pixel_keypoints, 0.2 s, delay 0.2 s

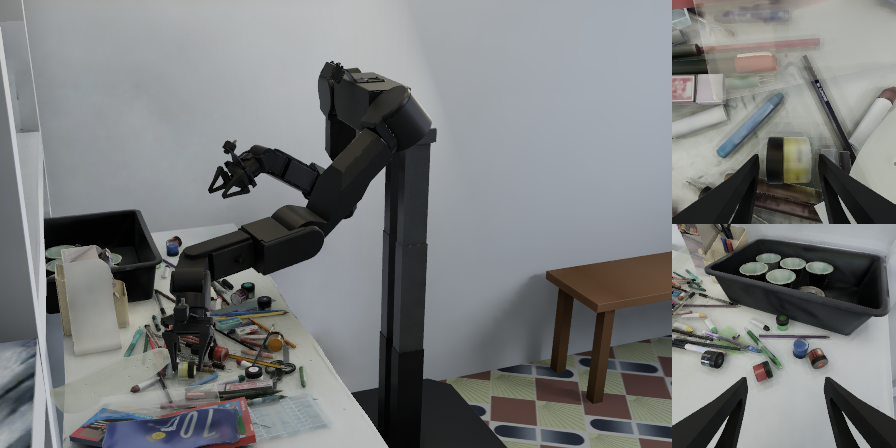R -321 -88 2125, -66 61 -44, -69 -25 68, 60. L -292 277 1519, 1 96 -27, -100 1 -2, 47. Base. Camera 806, 0 -94 -34

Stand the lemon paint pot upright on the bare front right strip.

R414414500391457501376448499 L355620499338710499368710499 B500500500
